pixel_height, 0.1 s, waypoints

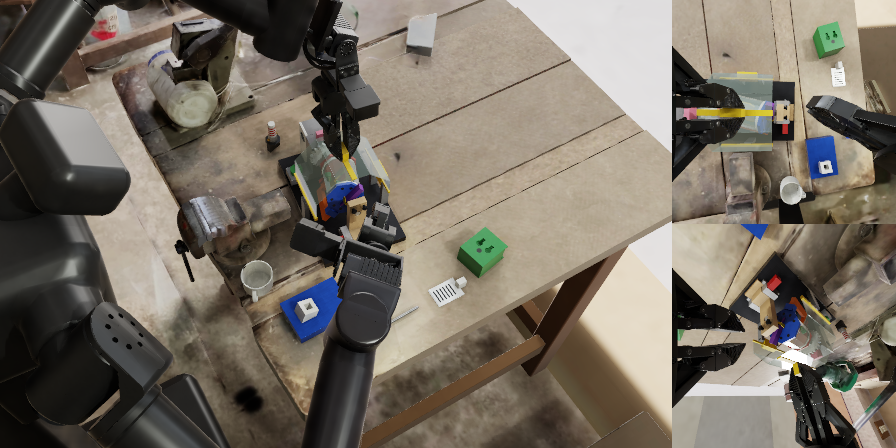R 79 1057 707, 13 56 82, 32 -81 50, 16. L 17 1023 831, 6 99 -16, -93 0 -38, 12. Camera 1211, 0 84 55, 100 0 0

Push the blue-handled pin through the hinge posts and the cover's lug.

R378216155500500500502 L343153182500500500488
